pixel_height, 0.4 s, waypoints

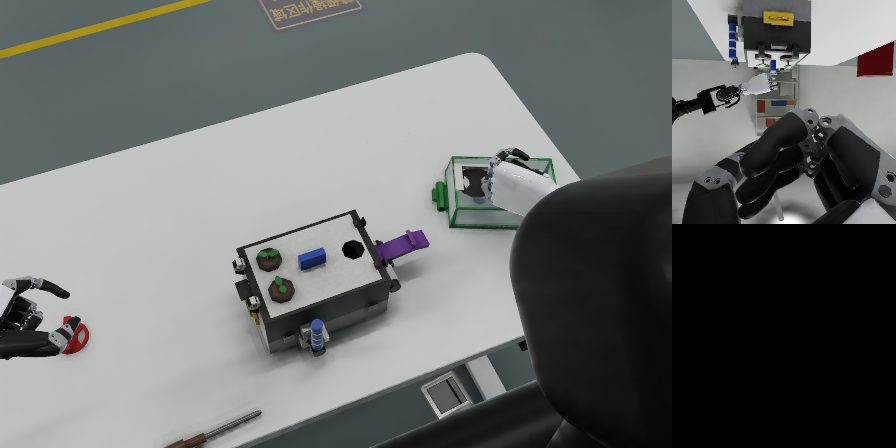R 295 894 704, 4 75 66, -100 2 3, 47, tips -68 107 189, -75 175 205, -73 119 151, -92 124 140, -112 129 130. L -320 725 368, 81 28 51, -53 1 85, 32, tips 49 112 185, 52 180 196, 53 126 143, 74 131 135, 94 134 126. Camera 968, 0 83 56, 100 0 0

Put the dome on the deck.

R510174075500500500453t501506498i499490500 L069308243501500500505t500501500i500499500
